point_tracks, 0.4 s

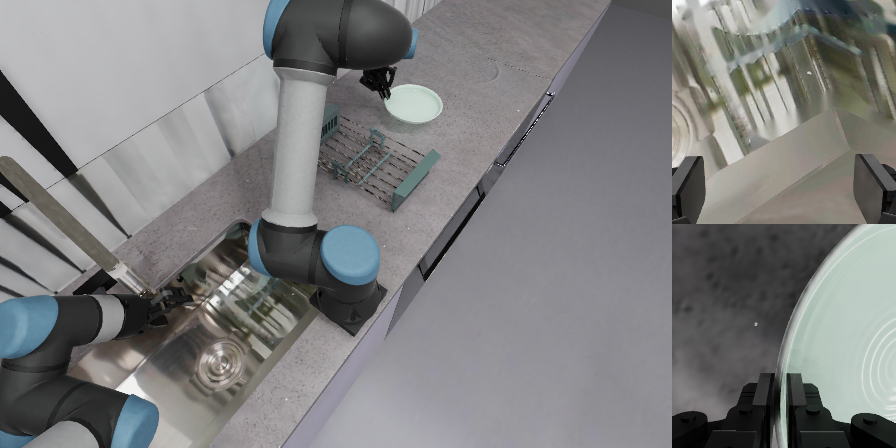R 163 -432 1207, 43 62 65, 85 -3 -53, 6. L -328 176 740, 29 15 94, 79 -60 -15, 65. Camera 1077, 0 -56 -83
0: (371.9, 60.6, 1.129)
1: (381.7, 94.6, 1.214)
2: (388.9, 92.8, 1.200)
10: (124.8, 315.5, 0.627)
11: (189.8, 298.7, 0.733)
12: (159.5, 322.3, 0.746)

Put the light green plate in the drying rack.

0: (371.9, 58.9, 1.126)
1: (382.6, 92.7, 1.210)
2: (388.1, 91.4, 1.199)
10: (124.8, 315.5, 0.627)
11: (189.7, 298.8, 0.734)
12: (159.6, 322.3, 0.746)
